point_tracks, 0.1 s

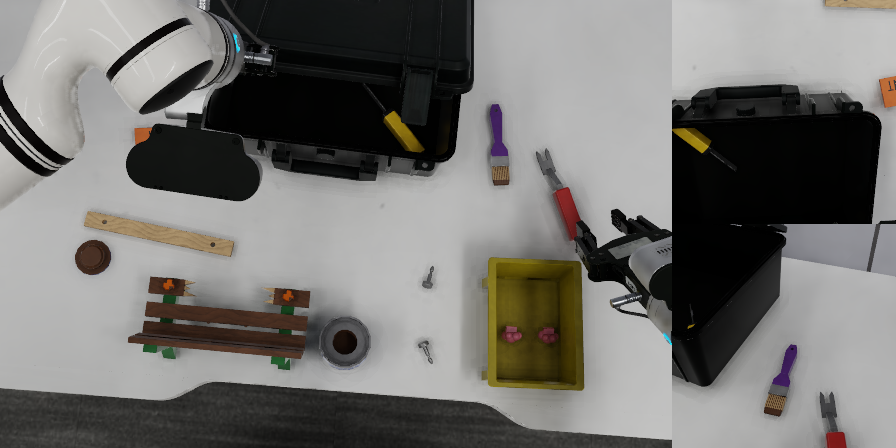R 285 5 907, -22 -49 85, 95 -31 6, 36. L -92 -156 798, 5 -16 99, -99 -13 3, 32. Camera 975, 0 -23 -97
0: (665.5, 291.6, 0.805)
1: (579.8, 237.2, 0.905)
2: (628.5, 220.8, 0.909)
10: (212.2, 53.1, 0.680)
11: (209.6, 53.9, 0.799)
12: (265.0, 60.6, 0.797)

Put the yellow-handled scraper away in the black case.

0: (664.2, 292.0, 0.805)
1: (578.5, 237.7, 0.905)
2: (627.1, 221.3, 0.909)
10: (212.2, 62.0, 0.683)
11: (226.9, 60.4, 0.801)
12: (248.0, 62.9, 0.801)
